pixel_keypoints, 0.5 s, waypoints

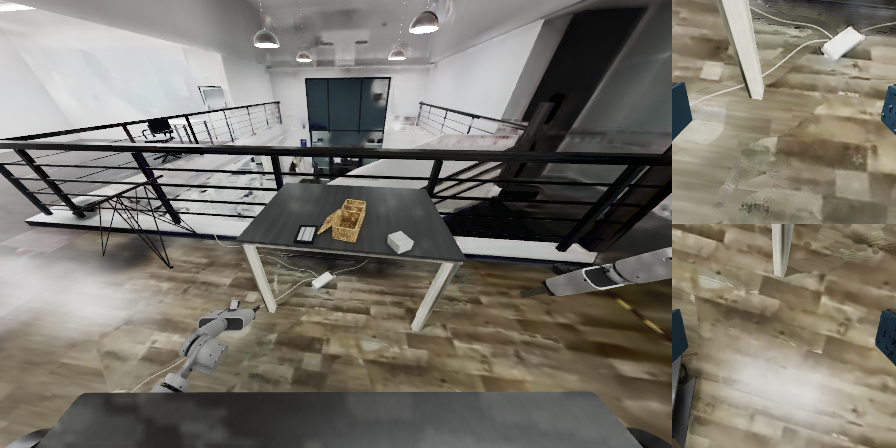R 639 210 589, -6 52 85, 98 -11 13, 94. L -401 372 837, 1 12 99, 100 -2 -1, 94. Base. Camera 670, -1 -81 -58

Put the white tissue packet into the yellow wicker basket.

R747585500687604500717595500 L395640500423624500398625500 B521513512
